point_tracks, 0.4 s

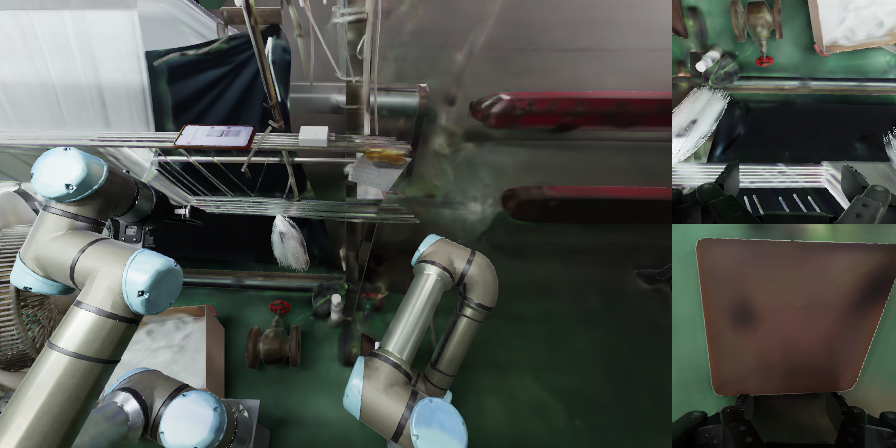R 227 548 1259, -1 57 82, 13 -81 57, 65. L -353 -8 719, 2 18 98, -100 -3 2, 88. Camera 1341, -2 -63 -77
0: (397.5, 353.4, 1.160)
1: (392.1, 371.8, 1.234)
2: (392.6, 349.4, 1.283)
10: (151.1, 208.1, 0.601)
11: (159.3, 219.6, 0.720)
12: (205.6, 221.2, 0.718)

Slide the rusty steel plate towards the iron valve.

0: (389.7, 354.2, 1.159)
1: (384.9, 372.8, 1.232)
2: (386.6, 350.3, 1.281)
